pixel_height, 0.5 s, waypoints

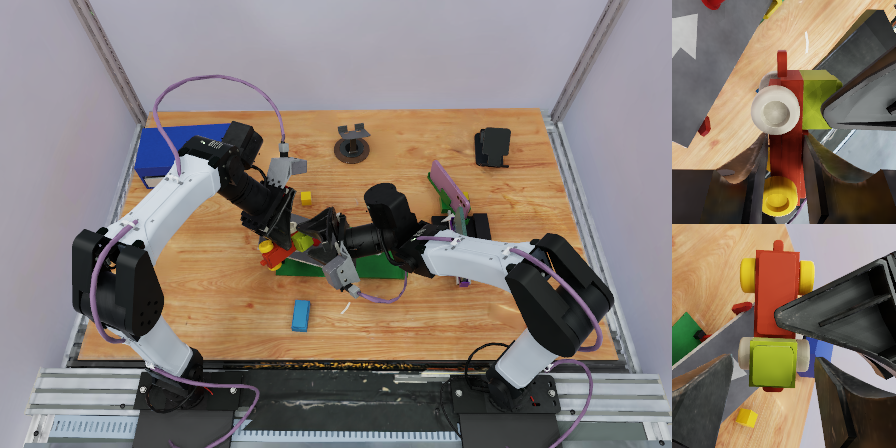R -74 784 443, -96 29 -7, -29 -88 38, 59. L -118 784 447, 58 81 -5, 64 -50 -58, 21. Camera 958, -2 85 52, 100 2 0

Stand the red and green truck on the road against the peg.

R306242173499500499459 L284240174500500500479
